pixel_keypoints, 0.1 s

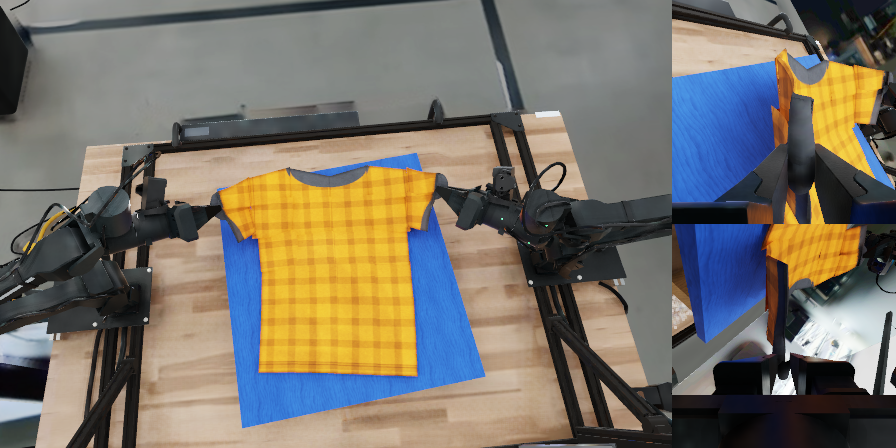R 203 -64 852, -83 -42 37, -48 18 -86, 11. L -230 -27 842, 83 -28 49, 53 8 -85, 11. Camera 966, -2 -38 -92

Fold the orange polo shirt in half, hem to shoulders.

R651470490598442518592441533 L323476498387464533382467519
